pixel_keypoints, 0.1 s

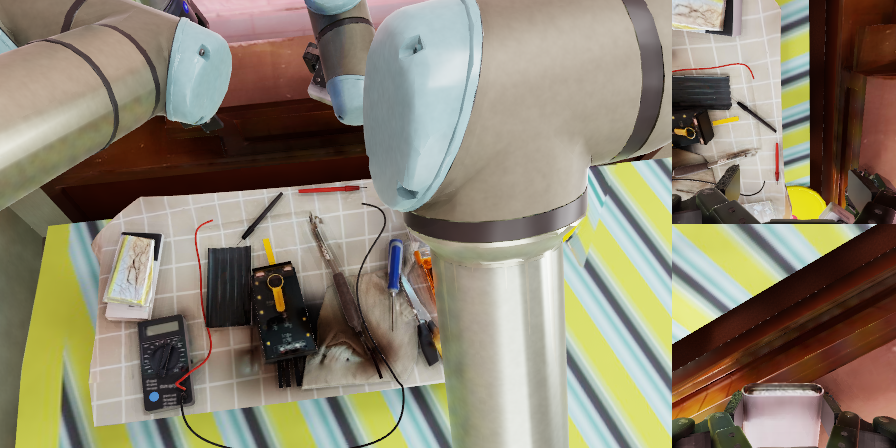R 24 -233 1010, 8 18 98, -92 -36 14, 65. L -152 -160 744, 26 38 89, -7 -91 41, 87. Camera 840, 3 -41 -91

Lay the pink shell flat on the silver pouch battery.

R510248495526302499502289493 L332216500381259501380367499
